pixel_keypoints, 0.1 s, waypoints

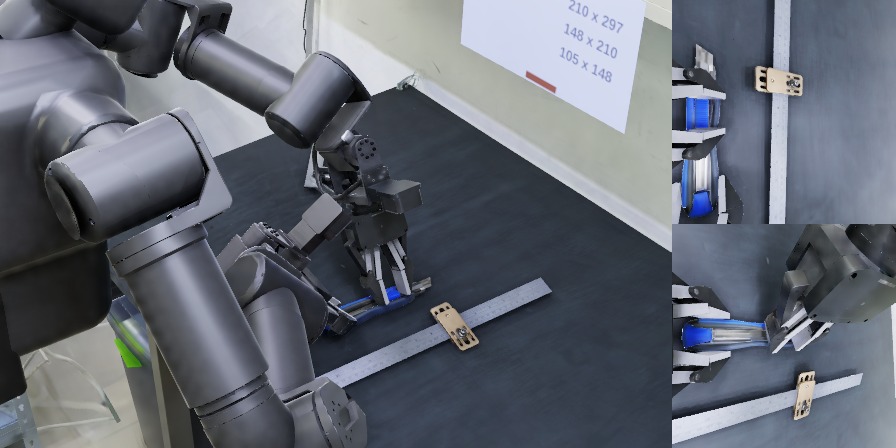R 2 128 1470, 55 40 74, 52 52 -67, 36. L 79 94 1496, 28 94 20, -85 34 -41, 31. Camera 1020, 0 -79 -61

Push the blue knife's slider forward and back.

R452590500494623497509648503 L518489493526618492554600491
